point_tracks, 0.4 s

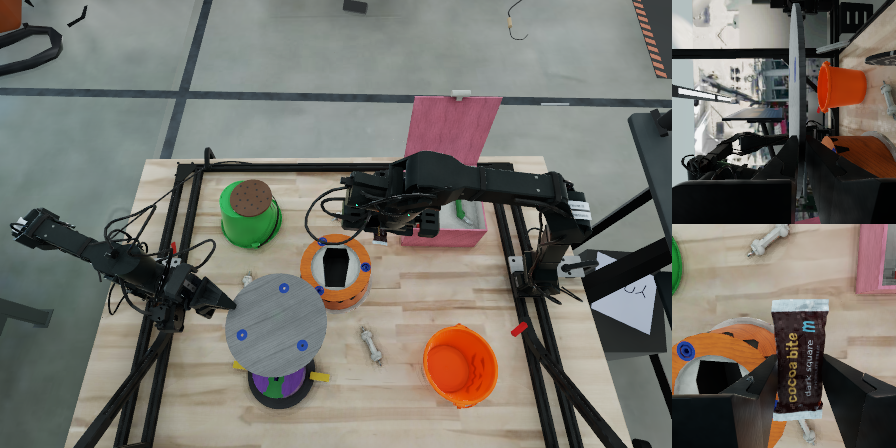R 94 8 761, -15 27 95, 99 9 13, 26. L -198 153 687, 94 29 -16, 2 43 90, 4. Camera 919, -2 -44 -90
0: (398.7, 210.5, 0.647)
1: (369.9, 226.7, 0.758)
2: (391.3, 228.7, 0.764)
10: (176.1, 284.7, 0.706)
11: (233.1, 306.3, 0.697)
12: (229.6, 303.3, 0.676)

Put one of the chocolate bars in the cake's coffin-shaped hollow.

0: (354.2, 250.1, 0.645)
1: (327.7, 260.1, 0.752)
2: (346.8, 262.6, 0.761)
10: (176.1, 284.7, 0.706)
11: (232.8, 306.0, 0.696)
12: (229.9, 303.5, 0.678)
